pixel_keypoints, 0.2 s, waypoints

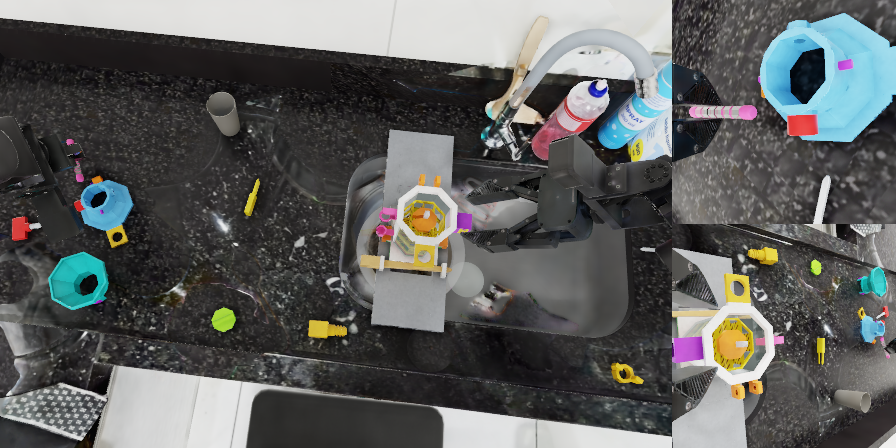R 200 -8 737, -69 11 71, 19 -92 33, 53. L -489 -126 923, -19 -17 97, -93 36 -12, 10. Camera 884, 0 -31 -95

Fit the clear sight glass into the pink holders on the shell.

R750512493661558495670485501 L209381462233392471244385469
